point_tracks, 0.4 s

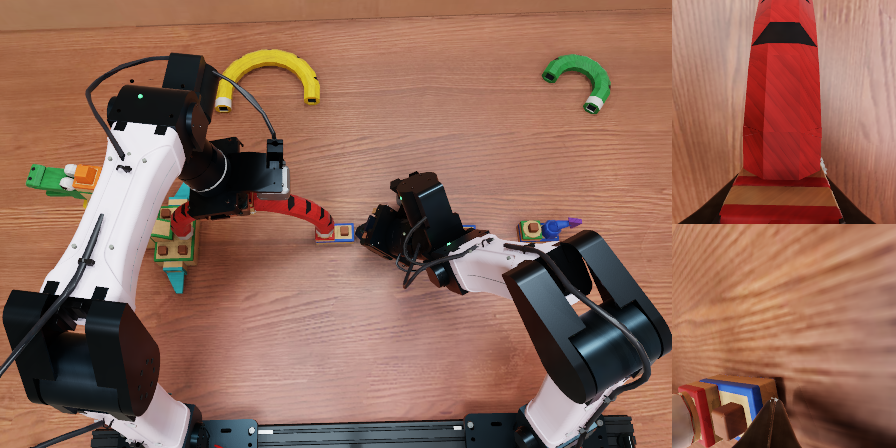R 43 13 936, -61 -8 79, 70 40 59, 0. L -131 -33 796, 28 32 91, 3 94 -34, 31. Camera 908, -1 -34 -94
0: (414.2, 239.3, 0.841)
1: (357.8, 229.3, 0.930)
2: (366.0, 234.1, 0.942)
10: (200.5, 165.5, 0.687)
11: (242.5, 217.5, 0.788)
12: (243.3, 183.9, 0.805)

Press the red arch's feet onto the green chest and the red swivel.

0: (414.6, 241.2, 0.843)
1: (358.4, 231.5, 0.932)
2: (366.6, 236.3, 0.944)
10: (200.5, 165.5, 0.687)
11: (242.7, 207.1, 0.793)
12: (243.0, 193.9, 0.800)
